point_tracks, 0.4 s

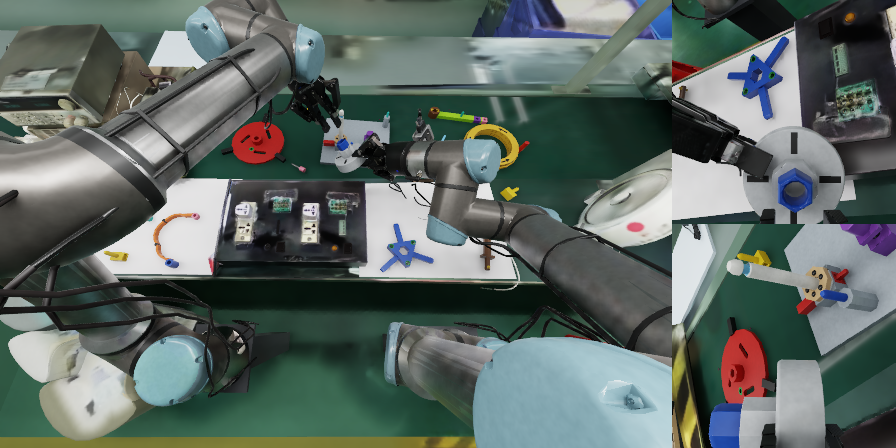R 64 -174 667, -63 -21 75, 53 59 61, 27. L -11 -252 637, 52 60 60, -82 15 56, 30. Camera 753, 0 -38 -93
0: (396.8, 158.9, 0.577)
1: (355.9, 151.3, 0.653)
2: (364.4, 164.7, 0.682)
10: (303.0, 79.2, 0.565)
11: (323.7, 127.9, 0.651)
12: (339.7, 120.6, 0.623)

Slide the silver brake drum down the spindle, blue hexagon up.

0: (396.9, 158.9, 0.577)
1: (358.4, 155.3, 0.661)
2: (362.0, 160.9, 0.673)
10: (306.8, 85.8, 0.571)
11: (325.2, 133.8, 0.661)
12: (344.3, 125.6, 0.627)
